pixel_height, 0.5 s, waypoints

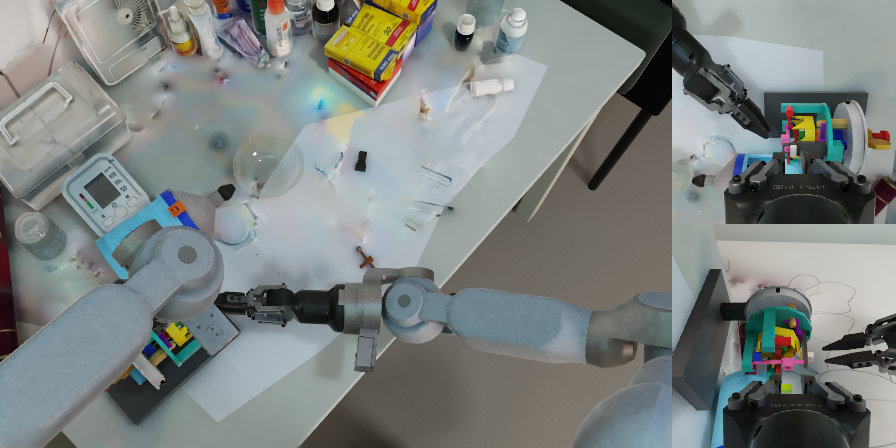R -179 1145 308, -100 -3 3, 4 -100 3, 23. L -214 1087 287, -15 98 15, -72 0 -69, 19. Camera 1280, 0 94 35, 100 0 0

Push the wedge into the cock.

R238262139462540525499 L155291223487457465507
